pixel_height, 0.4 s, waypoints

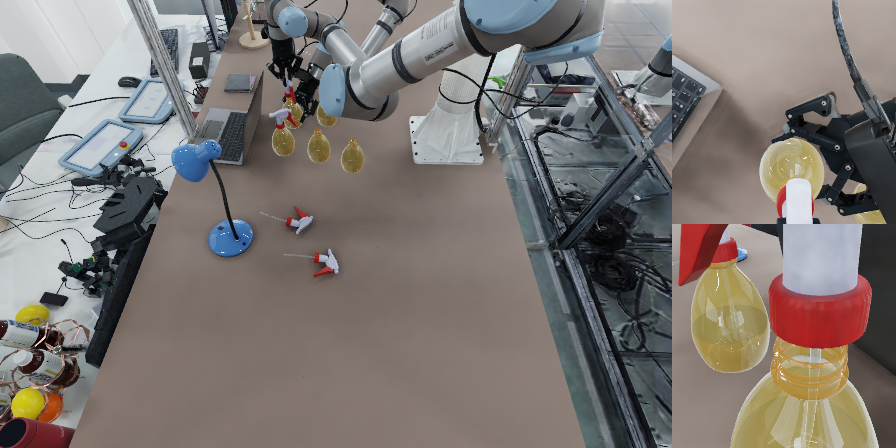R -186 983 1217, -46 59 -66, -82 0 57, 84. L -188 816 1216, 0 100 -1, 89 0 46, 17. Camera 1009, -1 82 58, 100 1 0

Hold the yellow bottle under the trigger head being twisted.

R292118026501500500476 L288083188500500500483
